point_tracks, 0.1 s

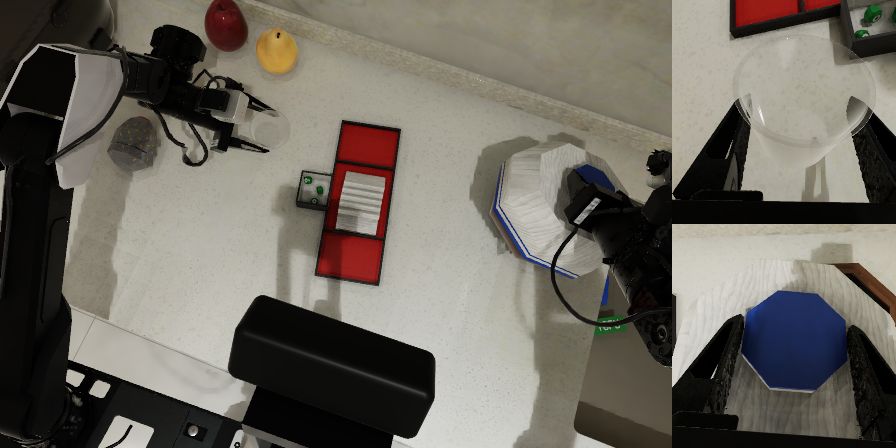R 332 -43 613, 12 -57 81, 92 38 13, 62. L -112 -152 794, 84 24 48, -25 97 -4, 57. Camera 781, 1 -28 -96
0: (631.8, 247.0, 0.515)
1: (568.4, 177.3, 0.608)
2: (622.7, 202.4, 0.618)
10: (196.8, 106.0, 0.736)
11: (262.2, 154.3, 0.792)
12: (274.1, 109.7, 0.795)

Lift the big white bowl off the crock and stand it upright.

0: (658.6, 248.5, 0.479)
1: (583.9, 176.9, 0.570)
2: (624.4, 201.0, 0.588)
10: (188.5, 104.7, 0.755)
11: (257.1, 146.9, 0.796)
12: (265.3, 109.9, 0.807)
